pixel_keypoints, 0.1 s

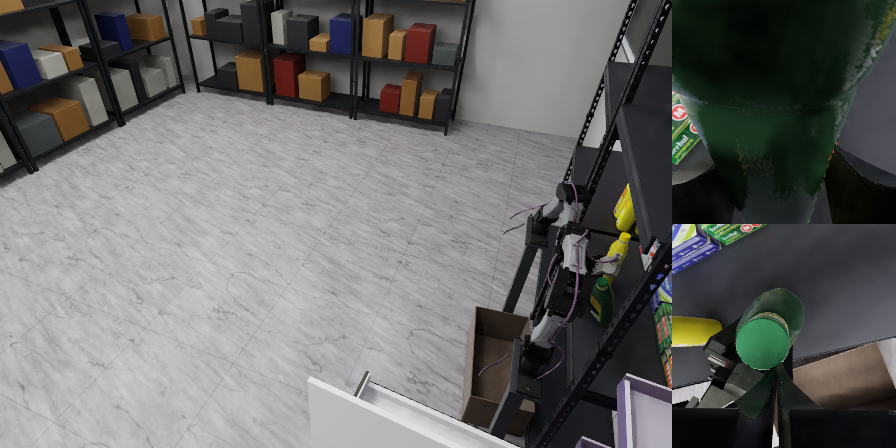R 868 196 1433, 78 61 15, -55 77 -31, 0. L 965 299 1536, 39 63 -67, -83 56 4, 55. Camera 1267, 0 -79 -61

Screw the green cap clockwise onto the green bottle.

R731556492758574502753596491 L740588501760628500769620501
